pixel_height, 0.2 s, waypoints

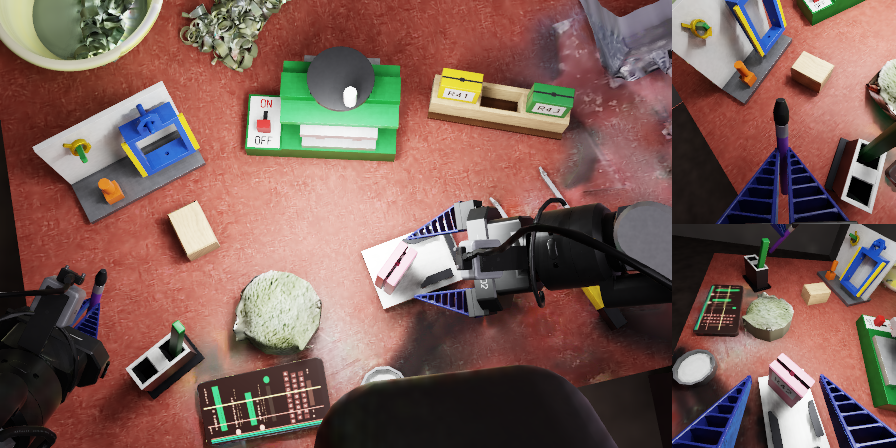R 100 1003 184, -86 51 -3, -12 -14 98, 70. L -295 1003 136, 21 73 65, 90 12 -42, 10. Camera 1120, 0 97 23, 100 0 0

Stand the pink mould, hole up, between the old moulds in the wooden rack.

R414259132510462468494 L099328147544499479490
